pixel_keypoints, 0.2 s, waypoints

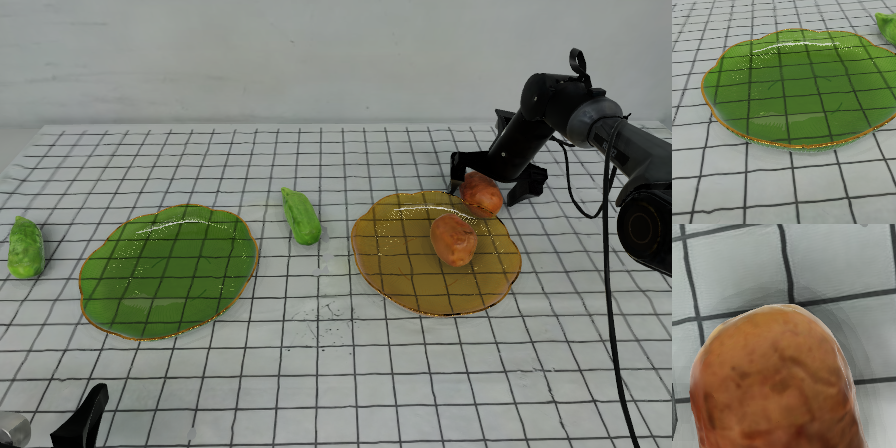R 254 -56 727, -11 49 87, 98 19 2, 99. L -266 153 370, 5 -42 90, 100 9 -1, 102. Camera 503, 0 -71 -71

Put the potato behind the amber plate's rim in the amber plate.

R674390507624453504660463502 L106912500
